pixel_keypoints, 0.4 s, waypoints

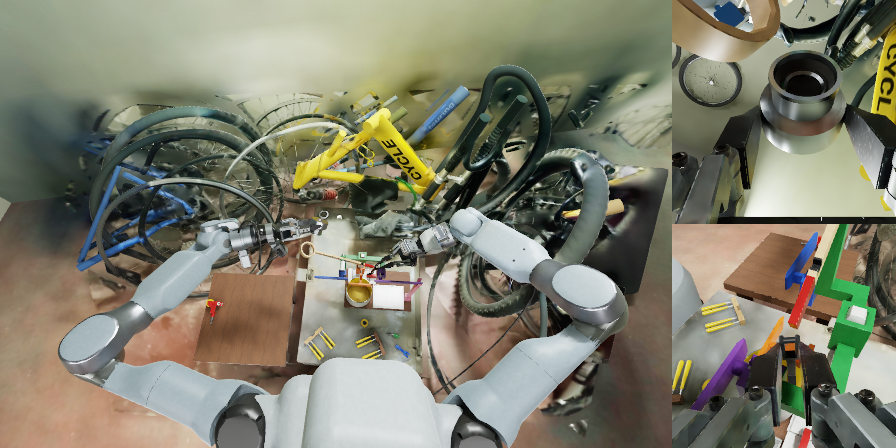R 137 136 994, -83 45 34, -34 -88 34, 12. L -57 -1 915, 98 -18 11, -16 -31 94, 51. Camera 1187, -1 -46 -89

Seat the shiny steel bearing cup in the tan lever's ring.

R576540500543567502541559498 L439514479480501446480509492
